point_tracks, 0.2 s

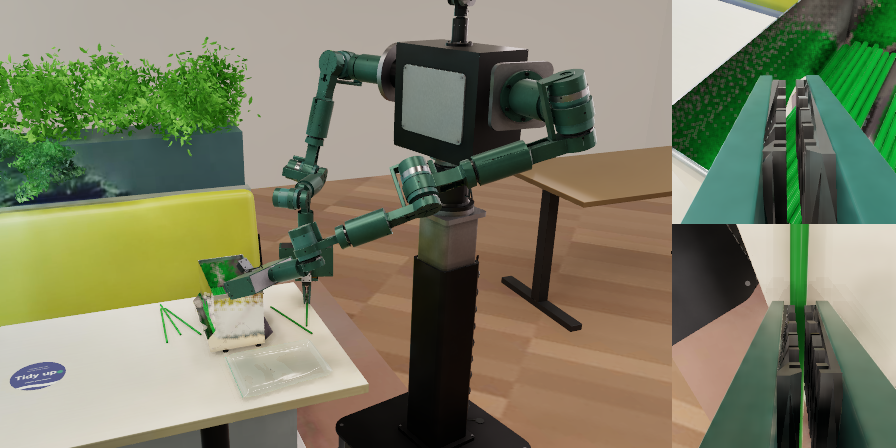R -83 213 1977, 0 94 34, -100 1 -3, 4. L -260 153 1701, -71 22 67, 62 -27 74, 5. Base. Camera 896, 0 -94 -34
0: (306.3, 259.7, 1.936)
1: (311.2, 298.1, 1.977)
2: (302.7, 298.3, 1.976)
10: (261.7, 277.8, 1.620)
11: (234.4, 284.2, 1.710)
12: (227.1, 287.6, 1.692)
base: (0.000, 0.000, 0.000)

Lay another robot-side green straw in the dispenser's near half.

0: (304.2, 257.1, 1.932)
1: (309.2, 295.5, 1.974)
2: (301.4, 295.7, 1.973)
10: (261.7, 277.8, 1.620)
11: (234.2, 284.3, 1.709)
12: (227.3, 287.5, 1.692)
base: (0.000, 0.000, 0.001)
